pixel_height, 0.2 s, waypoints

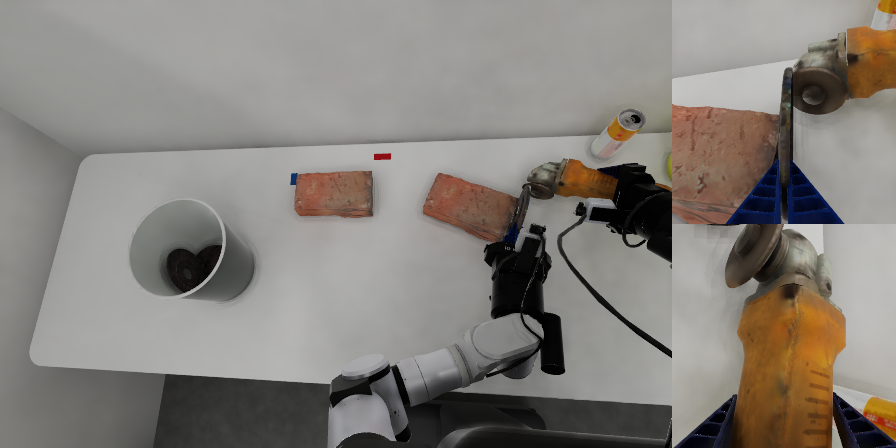R 427 836 335, -25 71 66, 7 -66 75, 66. L 260 849 258, 24 37 90, 96 1 -27, 6. Camera 924, -15 94 31, 99 16 0

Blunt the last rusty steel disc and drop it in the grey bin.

R594188082493499501457 L514227071499499502494
